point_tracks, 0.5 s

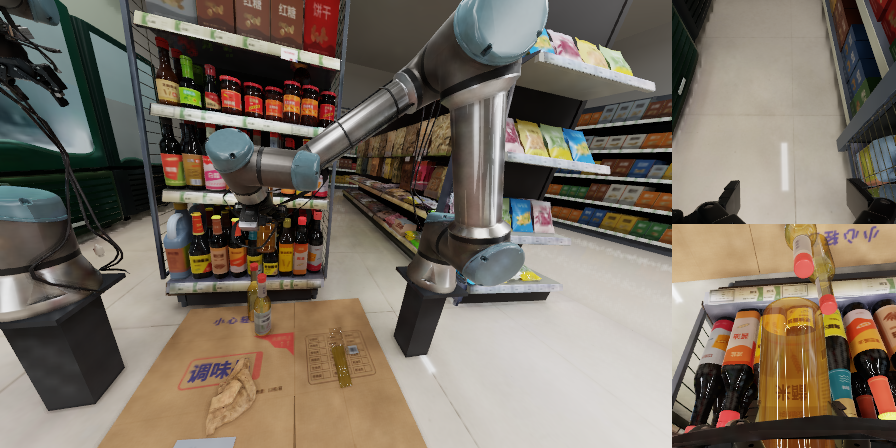R -221 -8 604, -12 40 91, -99 -4 -12, 57. L -883 -365 571, -19 67 72, 97 3 23, 88. Camera 641, 10 -95 -31
0: (257.8, 203.0, 0.495)
1: (279.6, 222.2, 0.609)
2: (254.8, 221.1, 0.600)
10: (3.1, 51.3, 0.486)
11: (68.7, 106.9, 0.584)
12: (21.6, 100.6, 0.559)

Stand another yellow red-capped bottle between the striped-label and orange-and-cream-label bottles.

0: (237.6, 144.5, 0.509)
1: (252.5, 176.8, 0.614)
2: (239.9, 175.8, 0.606)
